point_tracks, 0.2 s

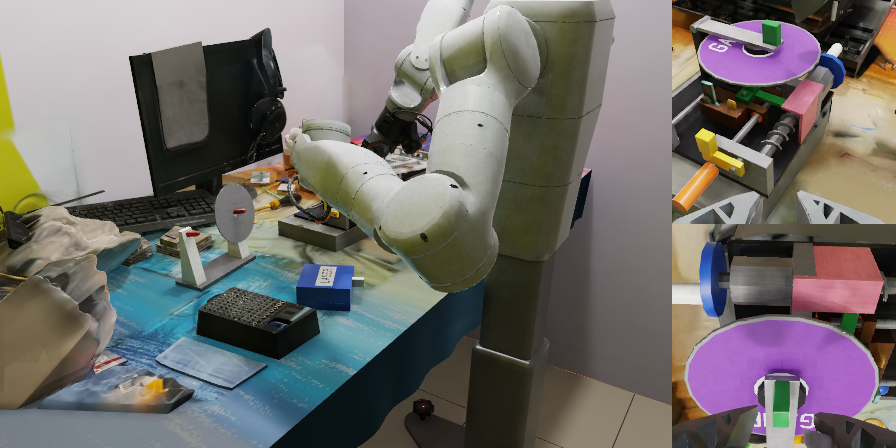R 67 -131 1333, -41 68 60, -62 28 -73, 26. L 18 -57 1178, 15 19 97, 99 6 -16, 13. Camera 522, -1 -93 -36
0: (391.0, 122.7, 1.260)
1: (371.9, 162.9, 1.350)
2: (359.9, 167.2, 1.316)
10: (336.2, 178.9, 1.062)
11: (353.5, 195.3, 1.176)
12: (336.8, 194.4, 1.181)

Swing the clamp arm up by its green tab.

0: (390.8, 121.5, 1.261)
1: (371.4, 161.2, 1.351)
2: (359.5, 165.6, 1.318)
10: (336.1, 178.8, 1.062)
11: (353.4, 195.3, 1.176)
12: (337.0, 194.4, 1.181)
